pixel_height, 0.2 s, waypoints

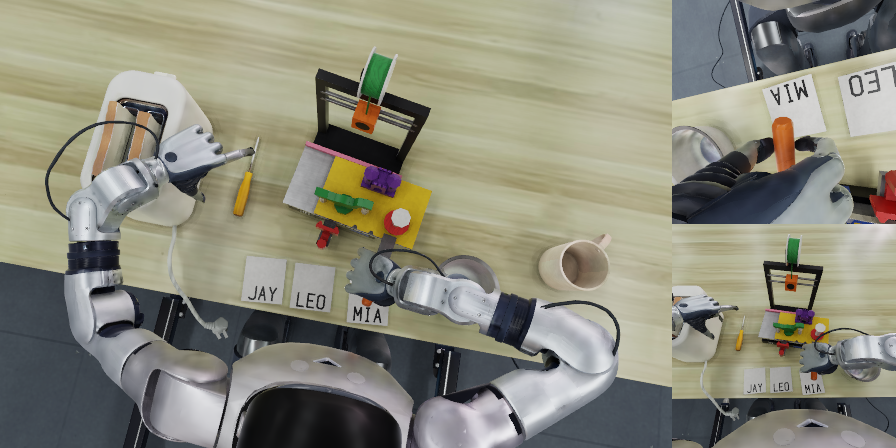R 73 724 14, 17 95 -26, -89 26 37, 17, tips -5 81 132, -3 111 131, -11 81 86, -26 81 86, -39 85 77. L -173 675 201, 23 97 -5, 74 -14 66, 91, tips -8 43 135, -11 156 125, 12 82 88, 27 82 88, 40 86 80. Camera 819, 2 98 17, 100 -2 0

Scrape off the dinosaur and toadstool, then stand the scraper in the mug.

R372293093499500498483t500499501 L220173144500500500500t500500500
